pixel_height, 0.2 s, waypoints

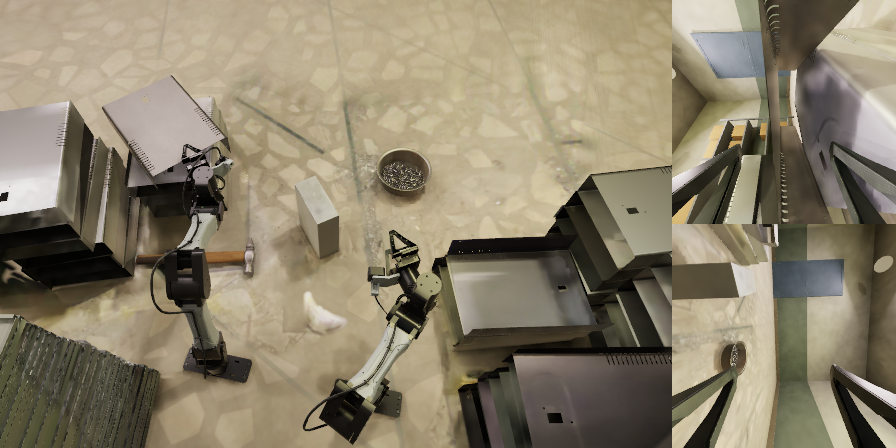R 145 1015 563, -37 1 93, 1 -100 1, 97. L -453 1063 903, -50 2 87, 0 100 -3, 91. Camera 1364, 0 85 53, 100 0 0

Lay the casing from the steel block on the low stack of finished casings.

R391245349500500500501 L196165308500499500501
